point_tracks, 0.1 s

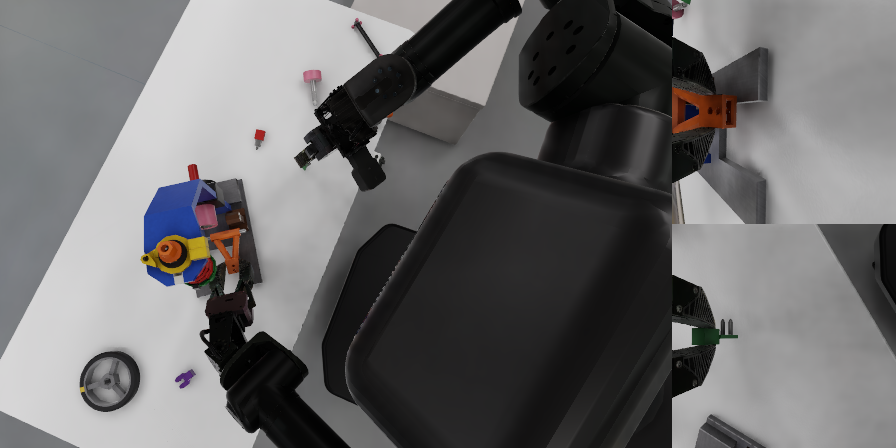R -65 -147 933, -37 15 92, -74 55 -39, 16. L -230 86 920, -16 -62 77, -97 22 -3, 30. Camera 958, 0 -18 -98
0: (325.4, 140.9, 0.823)
1: (313.0, 154.7, 0.940)
2: (300.7, 162.4, 0.926)
10: (230.7, 304.3, 0.827)
11: (221.2, 265.4, 0.919)
12: (243.4, 260.3, 0.921)

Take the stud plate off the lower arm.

0: (326.7, 142.1, 0.831)
1: (311.3, 157.8, 0.945)
2: (304.6, 162.1, 0.937)
10: (230.7, 304.4, 0.827)
11: (227.8, 263.9, 0.919)
12: (236.7, 261.8, 0.920)
